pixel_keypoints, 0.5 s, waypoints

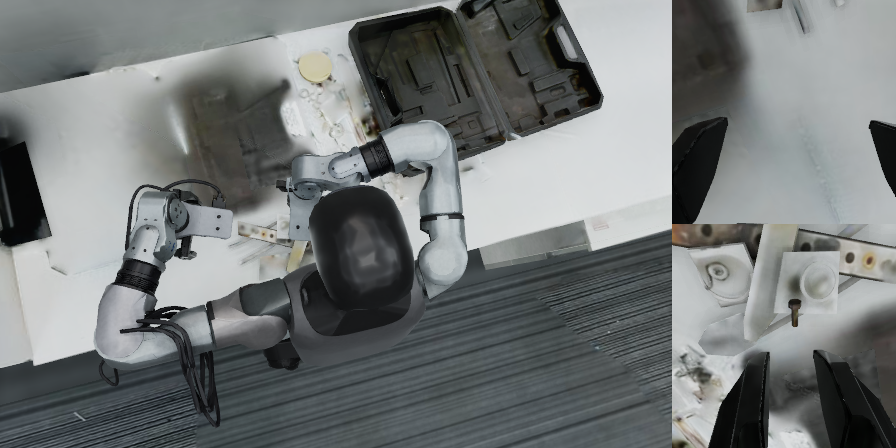R -67 -36 929, -14 27 95, -99 -8 -12, 23. L -261 13 892, 3 21 98, -7 98 -20, 82. Camera 1023, 14 -17 -97

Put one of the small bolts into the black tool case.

R465444497471476498451475498 L336489500356551500363471500
